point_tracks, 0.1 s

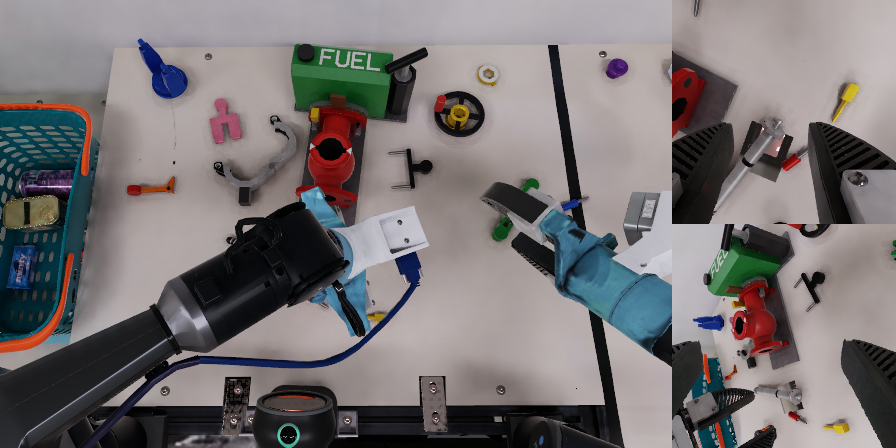R 198 -2 535, -45 -48 75, 56 50 66, 93. L 16 49 600, 20 10 97, 33 93 -16, 51. Camera 709, -1 -28 -96
0: (601.3, 282.4, 0.444)
1: (492.3, 195.0, 0.498)
2: (524.2, 245.3, 0.572)
10: (327.9, 259.5, 0.483)
11: (357.8, 288.3, 0.595)
12: (339.1, 236.1, 0.606)

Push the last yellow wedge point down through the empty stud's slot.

0: (601.5, 282.1, 0.444)
1: (492.2, 194.9, 0.498)
2: (524.4, 245.3, 0.572)
10: (344.3, 273.5, 0.498)
11: (363.9, 308.2, 0.607)
12: (353.6, 253.8, 0.622)
